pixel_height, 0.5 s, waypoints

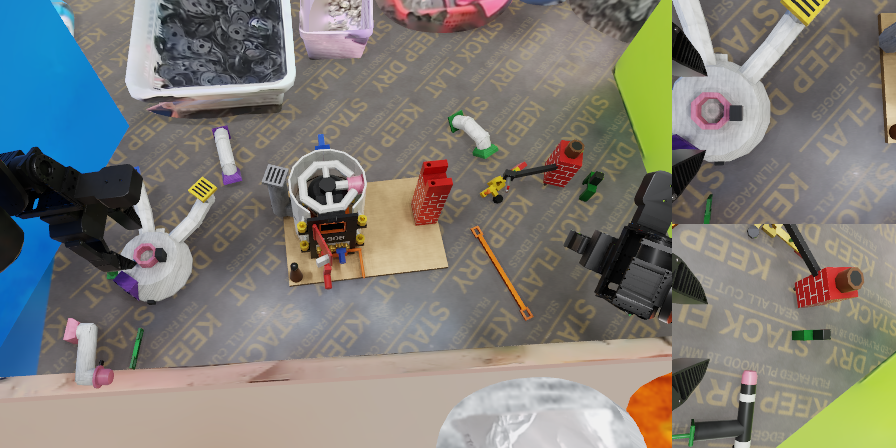R 416 757 314, 19 84 51, 92 3 -39, 45. L -332 764 317, 26 97 -1, 3 -1 -100, 61. Camera 873, 0 91 42, 100 0 0

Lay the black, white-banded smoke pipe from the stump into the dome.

R646284046492515501501 L131245109500500500501
